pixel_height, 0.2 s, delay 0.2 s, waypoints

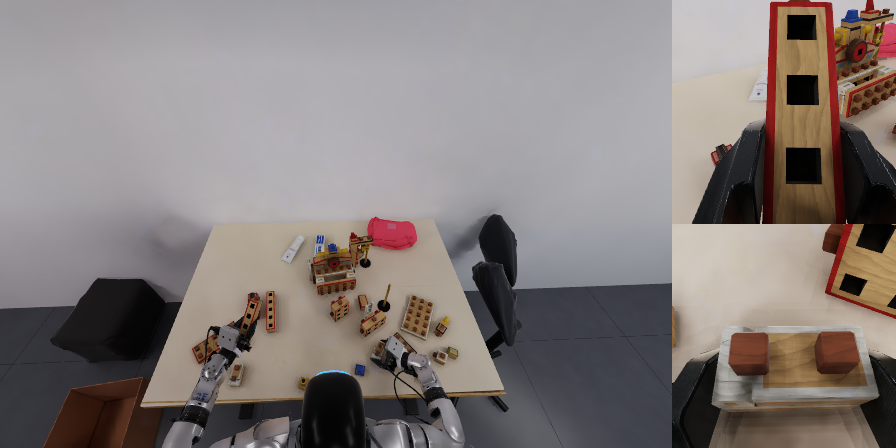R 153 990 332, -77 48 42, 48 0 88, 63. L -261 793 356, 33 9 94, 94 8 -34, 31. Camera 1004, 0 72 70, 100 -1 0

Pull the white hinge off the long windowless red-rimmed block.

R377351014500500500459 L254321210499506493469
